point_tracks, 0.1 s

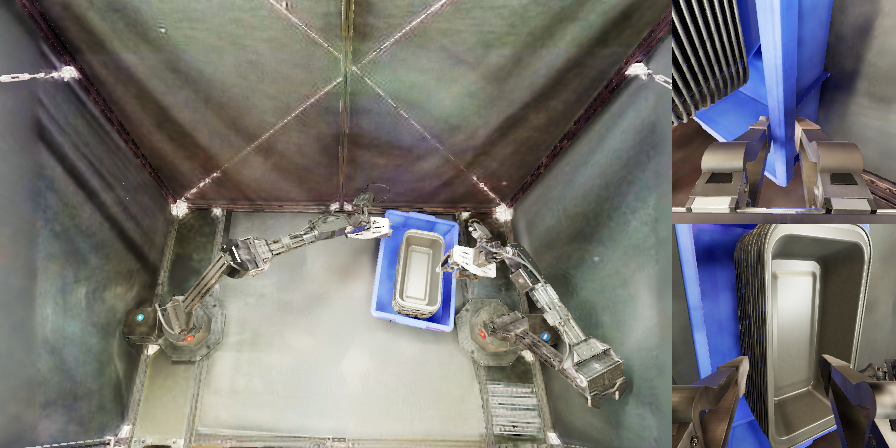R 324 140 1104, -49 32 81, -86 -36 -37, 55. L 165 34 1281, 63 13 77, -78 11 62, 16. Camera 1239, 1 -44 -90
0: (480.5, 262.0, 1.007)
1: (457.2, 276.2, 1.118)
2: (437.9, 267.9, 1.090)
10: (364.5, 229.9, 1.189)
11: (380.4, 234.5, 1.292)
12: (389.5, 233.6, 1.270)

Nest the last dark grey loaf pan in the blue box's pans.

0: (490.1, 254.8, 0.965)
1: (465.3, 270.1, 1.077)
2: (444.8, 261.2, 1.049)
10: (365.0, 229.6, 1.187)
11: (382.8, 234.0, 1.285)
12: (387.9, 233.4, 1.273)
